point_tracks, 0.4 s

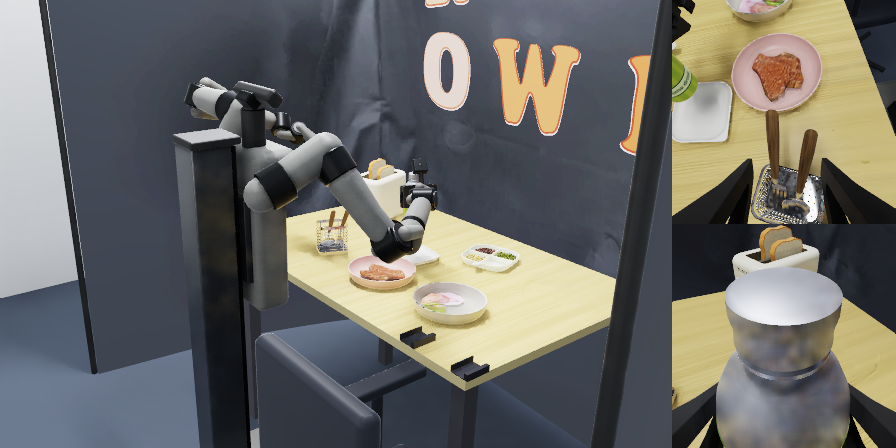R 235 -89 2088, -15 -9 98, 99 -5 15, 61. L -17 -139 2104, 42 84 -34, -87 27 -41, 42. Base. Camera 843, 0 -94 -34
0: (423.4, 196.8, 1.970)
1: (399.8, 195.6, 2.082)
2: (425.3, 194.3, 2.094)
10: (314.6, 147.9, 2.145)
11: (321.7, 181.4, 2.091)
12: (339.4, 176.5, 2.117)
base: (0.000, 0.000, 0.000)

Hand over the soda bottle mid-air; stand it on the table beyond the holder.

0: (420.1, 192.0, 1.961)
1: (403.5, 190.8, 2.077)
2: (416.3, 190.3, 2.082)
10: (317.4, 149.1, 2.150)
11: (325.8, 180.7, 2.085)
12: (345.5, 174.8, 2.118)
